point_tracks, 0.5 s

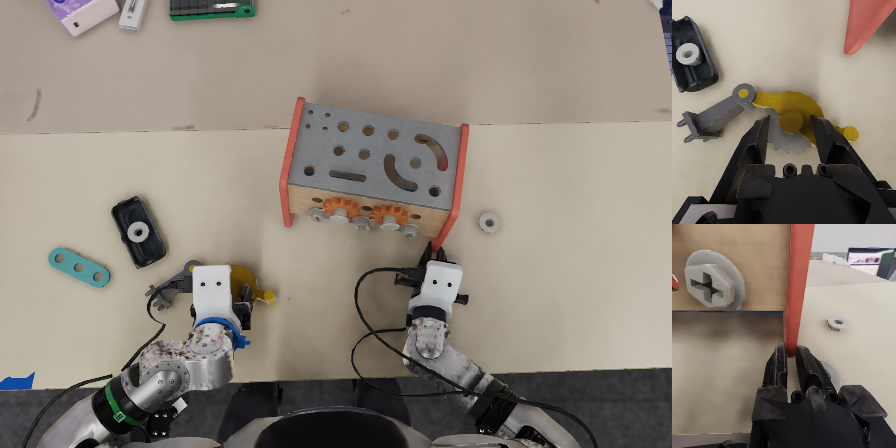R 152 38 845, 17 -81 56, 98 17 -4, 11. L -159 98 811, -4 -41 91, 100 -4 2, 46. Camera 847, 1 -26 -97
0: (429.0, 319.8, 0.778)
1: (424.7, 247.2, 0.846)
2: (444.3, 250.6, 0.845)
10: (215.4, 338.3, 0.702)
11: (251.1, 289.1, 0.812)
12: (206.5, 291.0, 0.811)

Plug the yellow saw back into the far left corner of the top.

0: (429.0, 319.8, 0.778)
1: (428.1, 247.7, 0.845)
2: (441.0, 250.0, 0.844)
10: (215.9, 339.0, 0.702)
11: (237.0, 290.6, 0.812)
12: (221.9, 291.2, 0.812)
